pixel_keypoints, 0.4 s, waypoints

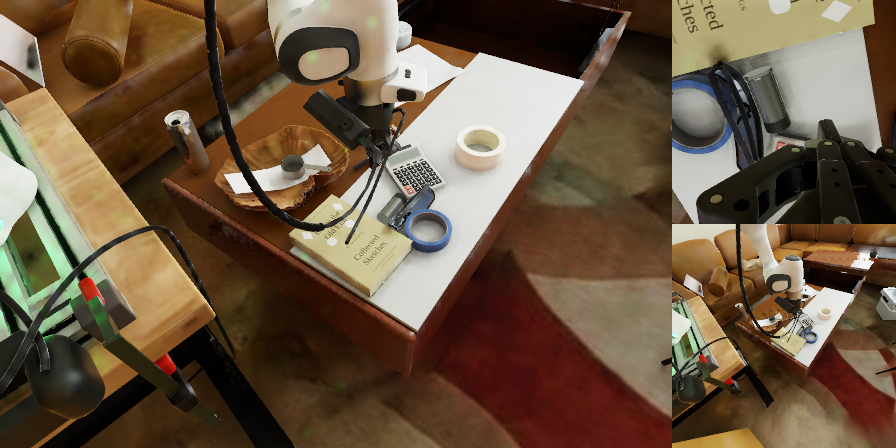R 75 -120 815, 10 60 80, -56 -63 54, 0. Camera 699, -9 -62 -78

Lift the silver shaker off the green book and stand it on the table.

R538334493548424477532394510
